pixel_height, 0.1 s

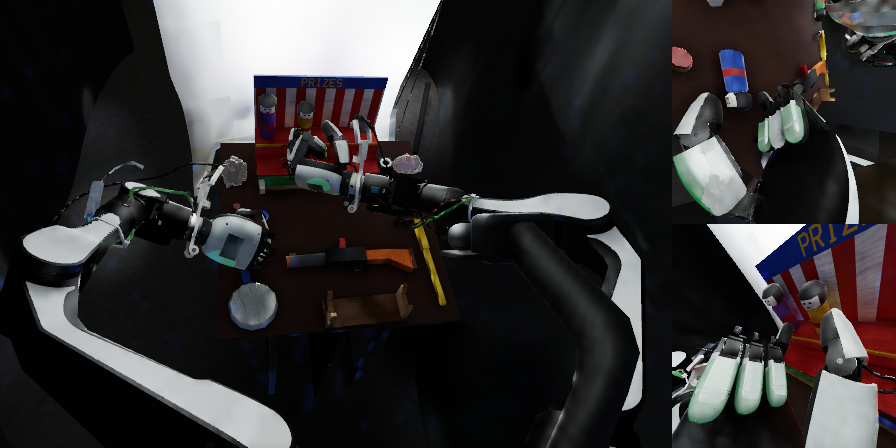R 34 641 637, -15 44 89, 96 -15 24, 44, tips 45 106 70, 47 38 75, 21 76 6, 35 73 -11, 48 72 -25. L -72 775 472, 13 93 36, 93 1 -36, 52, tips 30 -108 74, 31 -31 78, 20 -73 13, 36 -71 1, 49 -73 -16. Camera 800, 11 83 55, 99 -13 0

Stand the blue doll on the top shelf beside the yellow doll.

R310131160500500500507t500499500i500501500 L250235018500500500498t500501500i500499500
